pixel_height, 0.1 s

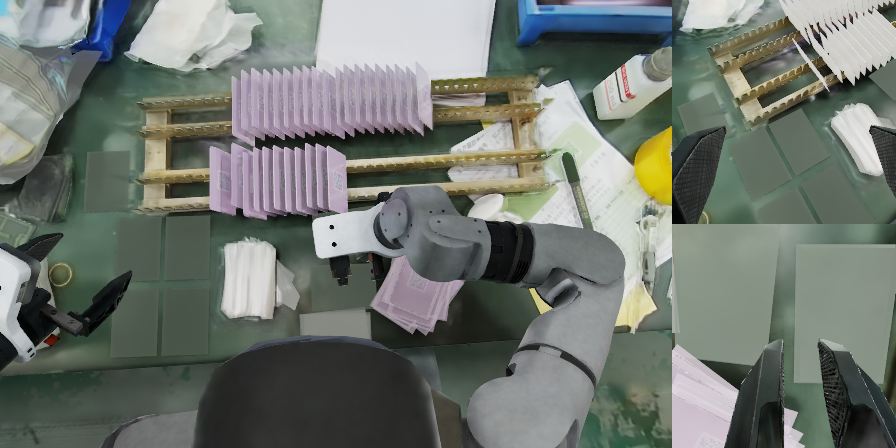R 33 663 98, -31 95 -5, -15 0 99, 17. L -252 501 64, 38 60 70, 89 -2 -46, 82. Camera 696, 0 98 19, 100 0 0

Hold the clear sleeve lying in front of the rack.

R357250021499500500499 L102257183500503502500
